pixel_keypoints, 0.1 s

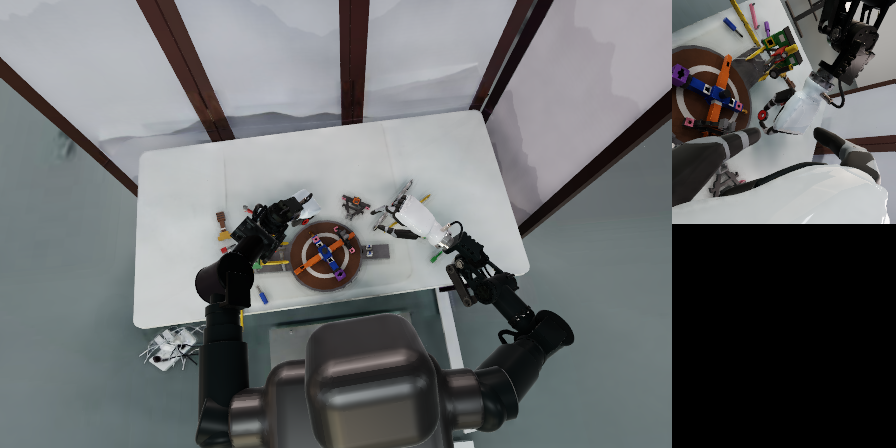R 105 -7 1052, -89 15 43, -40 -69 -60, 41, tips -32 126 186, -37 181 193, -34 130 137, -57 133 135, -75 133 133. L -94 -9 1271, -12 56 82, 78 -46 42, 28, tips 48 128 182, 54 171 190, 48 129 136, 70 130 131, 89 132 128. Camera 1244, -2 -36 -93

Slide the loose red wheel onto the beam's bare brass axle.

R588484500545510502536482498t500501500i500499500 L473465507472496503467501512t500499500i500500500r500500500
